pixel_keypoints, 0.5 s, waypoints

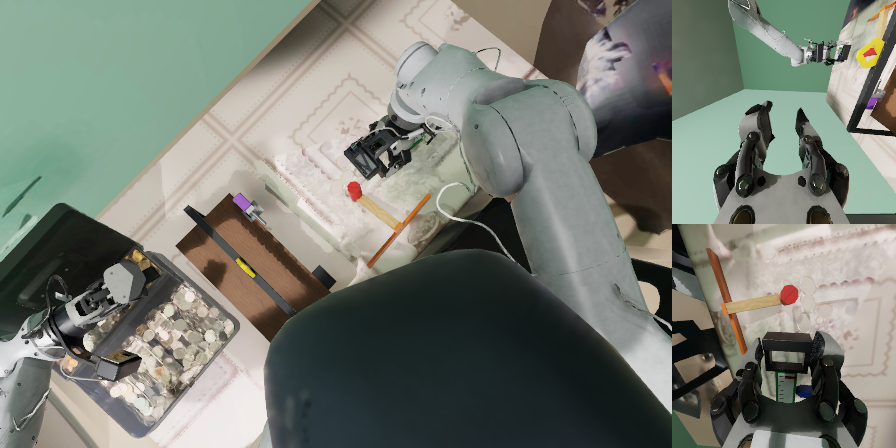R 89 -128 981, -27 48 83, -63 -74 23, 65. L -295 80 720, 85 -53 -4, 10 9 99, 29. Camera 1054, 0 -16 -99

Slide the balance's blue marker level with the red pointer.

R569352529558413537545391527 L246637500319576503301577497
